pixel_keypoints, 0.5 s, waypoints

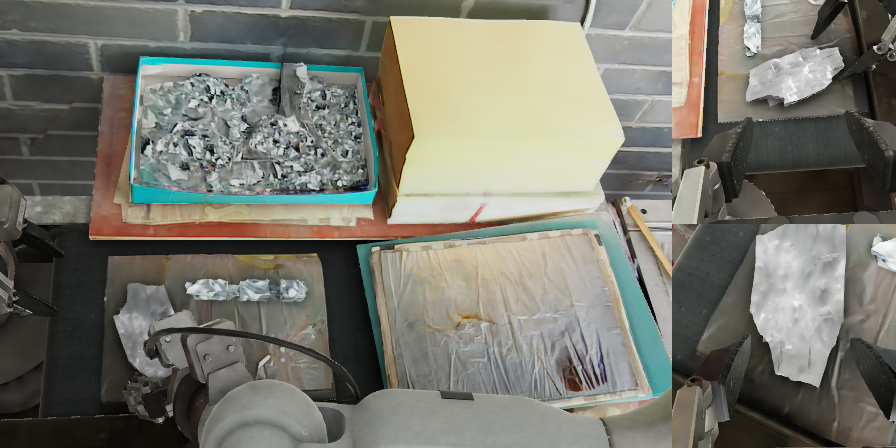R -181 153 870, -40 -2 91, 86 -35 37, 67. L -276 57 789, 44 42 79, 10 86 -51, 59. Camera 866, 15 -51 -84

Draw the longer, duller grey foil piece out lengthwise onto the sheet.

R358755515296745514366696511 L130512500216645498222532501
